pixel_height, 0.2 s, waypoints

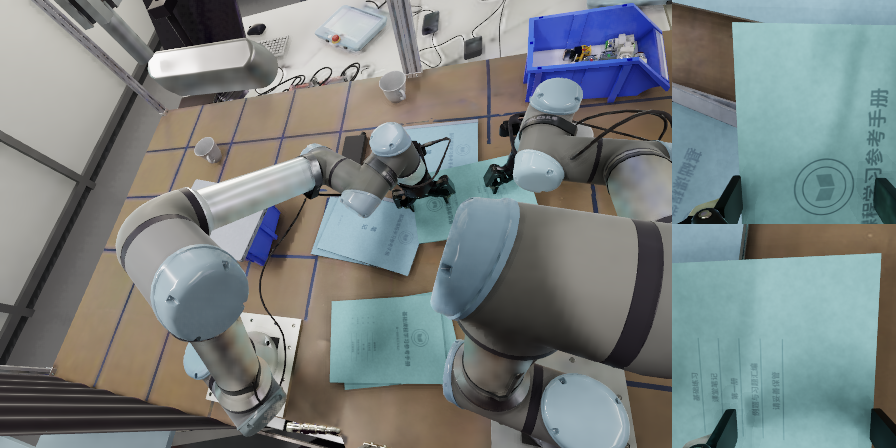R 164 854 465, -15 99 -1, 99 15 3, 88. L -40 858 460, 15 99 0, 99 -15 2, 88. Camera 927, -30 84 44, 94 34 0

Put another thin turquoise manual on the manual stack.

R506185072500502501500 L427199071501502499499
